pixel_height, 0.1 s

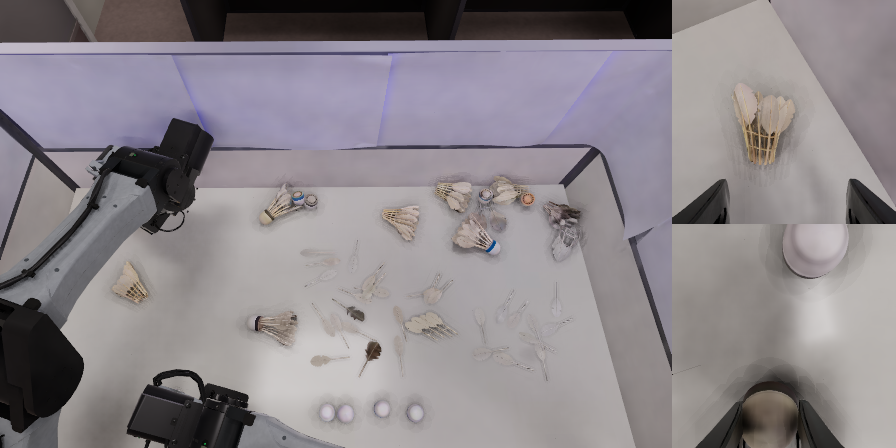R -190 745 5, -29 96 6, 25 2 97, 27. L -333 669 361, -58 75 33, 45 -5 89, 56. Camera 763, 0 90 43, 100 0 0

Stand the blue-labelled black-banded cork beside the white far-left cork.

R213423018500500500494 L143208080493498504499
